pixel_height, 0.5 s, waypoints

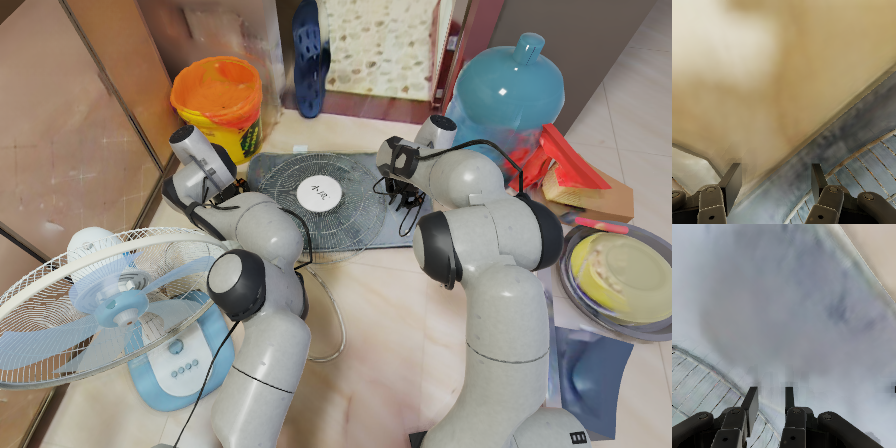R 186 1054 707, -20 98 -3, 72 12 -69, 26. L -297 1064 681, 21 98 0, 65 -14 75, 61. Camera 1080, 0 86 52, 100 0 0

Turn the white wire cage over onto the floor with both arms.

R395205021500500500500 L240213014500500500499
